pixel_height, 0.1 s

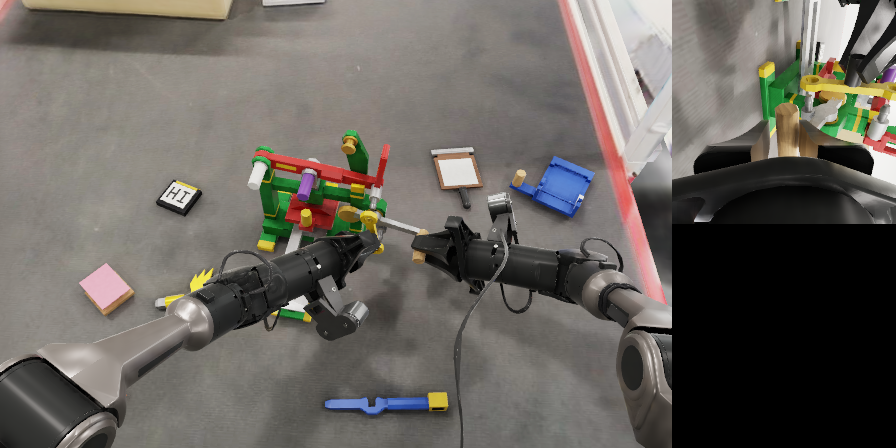R 132 713 435, -83 40 38, -40 -91 8, 24. L 44 671 416, 71 40 58, 55 -82 -12, 15. Camera 795, 0 83 56, 100 0 0

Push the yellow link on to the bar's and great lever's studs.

R424249082500500500499 L365240122500498501485
